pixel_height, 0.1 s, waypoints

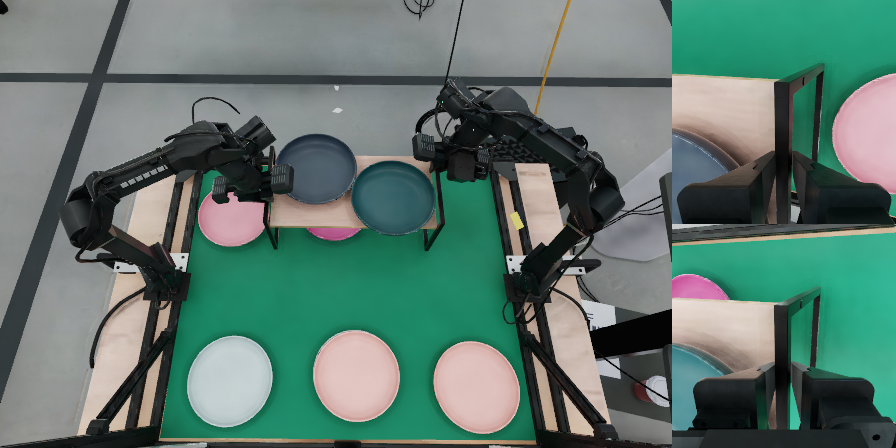R 241 816 513, -31 95 -1, 95 31 -1, 11. L -158 811 426, 32 95 0, -95 32 1, 12. Camera 1013, 0 91 41, 100 0 0

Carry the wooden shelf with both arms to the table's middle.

R442200199501500500489 L267233204501499501488
